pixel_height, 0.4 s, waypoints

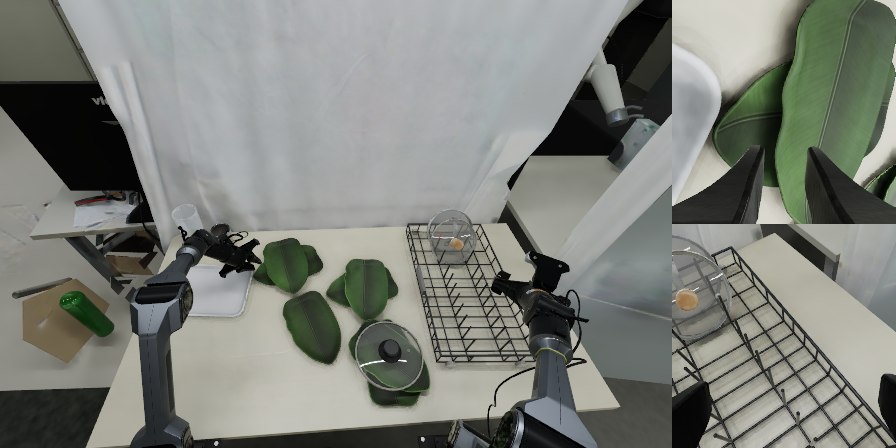R 482 641 410, 39 65 65, 86 0 -52, 100. L -251 835 621, 50 81 32, 71 -59 39, 25. Camera 913, 2 72 70, 100 -3 0

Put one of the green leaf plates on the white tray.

R525290273 L261267046499499496499
